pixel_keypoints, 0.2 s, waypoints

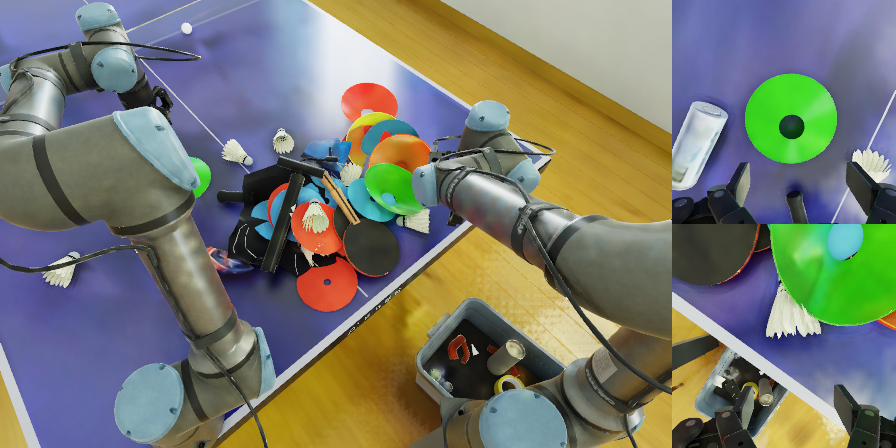R 296 -32 1019, -1 56 83, 20 -81 55, 76. L -469 -232 1041, 0 56 83, 49 -72 49, 88. Camera 922, 0 -55 -83

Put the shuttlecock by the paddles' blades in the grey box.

R622433510610499511610459507 L303312500336349500307387500
